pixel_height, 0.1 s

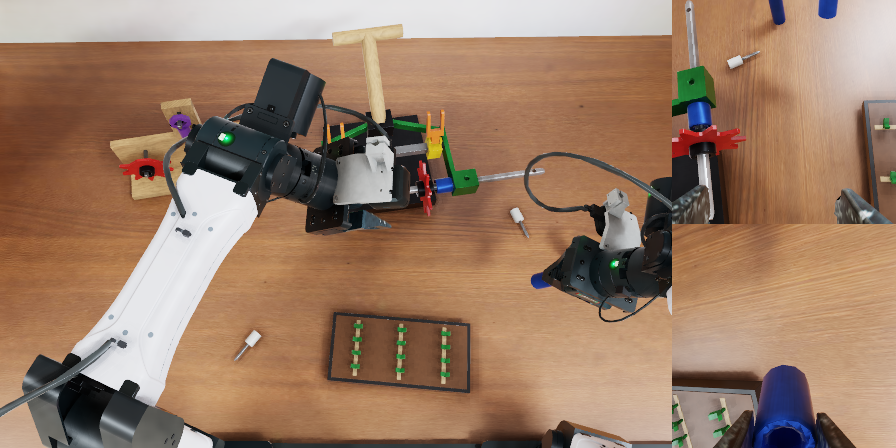R 288 739 217, -34 91 23, 88 39 -26, 22. L 44 620 274, 74 67 2, -9 13 -99, 48. Camera 881, -2 93 37, 100 2 0

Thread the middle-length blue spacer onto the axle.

R534260177511494519489 L382205261500500500501
